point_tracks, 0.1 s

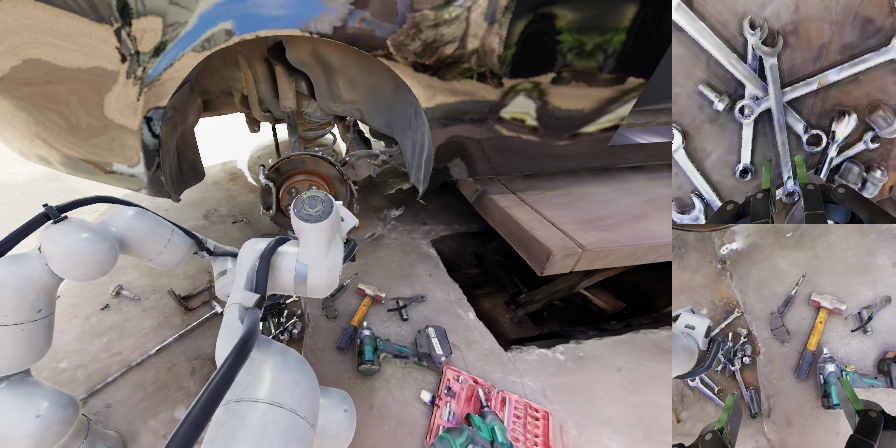R -26 104 827, 3 39 92, 100 -2 -3, 88. L -242 359 1142, -4 74 67, 93 -22 29, 22. Camera 980, 0 -79 -61
0: (323.1, 248.5, 0.717)
1: (306.3, 263.2, 0.829)
2: (346.6, 262.4, 0.826)
10: (266.6, 303.0, 1.062)
11: (276.0, 319.7, 1.149)
12: (264.7, 323.2, 1.136)

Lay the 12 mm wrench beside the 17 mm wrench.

10: (267.6, 305.0, 1.070)
11: (276.8, 321.4, 1.157)
12: (265.6, 325.0, 1.144)
